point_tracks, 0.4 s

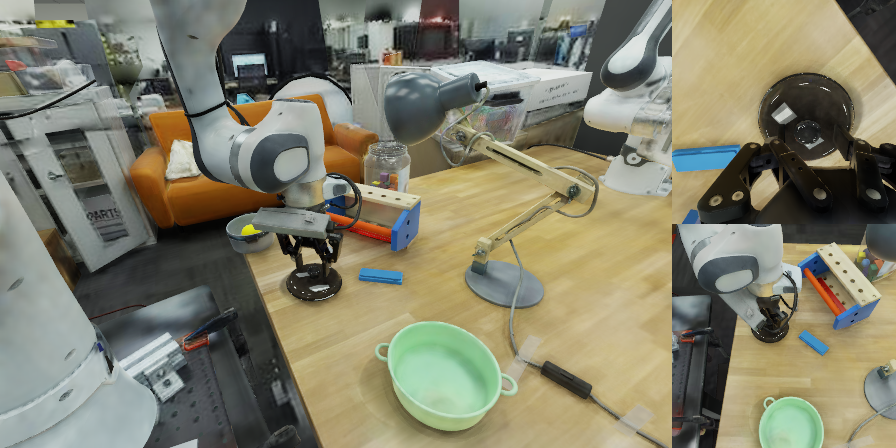R -50 98 672, 5 87 49, -94 -12 31, 58. Camera 455, -5 -87 -49
0: (307.6, 221.1, 0.613)
1: (329.8, 272.1, 0.660)
2: (296.7, 266.2, 0.684)

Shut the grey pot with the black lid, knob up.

0: (308.6, 221.6, 0.613)
1: (331.2, 272.4, 0.660)
2: (297.8, 266.9, 0.684)
